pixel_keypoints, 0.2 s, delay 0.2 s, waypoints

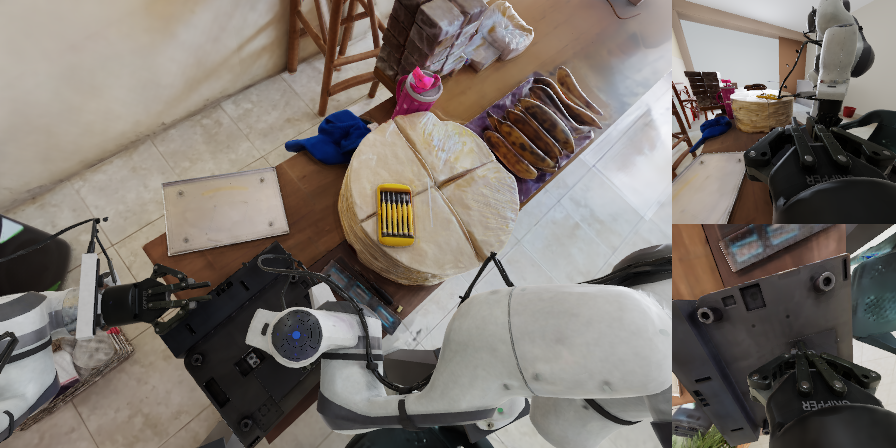R -93 275 760, -12 35 93, 47 84 -26, 0. L -257 131 631, 97 -13 21, 20 93 -31, 21. Camera 914, 15 -34 -93

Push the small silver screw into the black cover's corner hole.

R458671504455669501457677504 L301617499369619497368583500
